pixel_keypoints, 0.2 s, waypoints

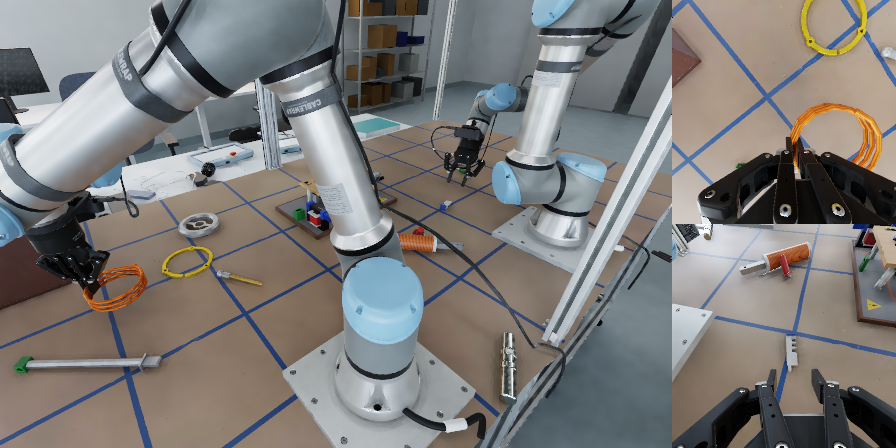R 425 -150 1167, -34 94 5, -80 -32 51, 48. L -501 127 673, 2 81 59, 100 -2 0, 7. Camera 579, -1 -84 -54

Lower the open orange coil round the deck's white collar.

R631389500627440502611435498 L259487586288554577279555576
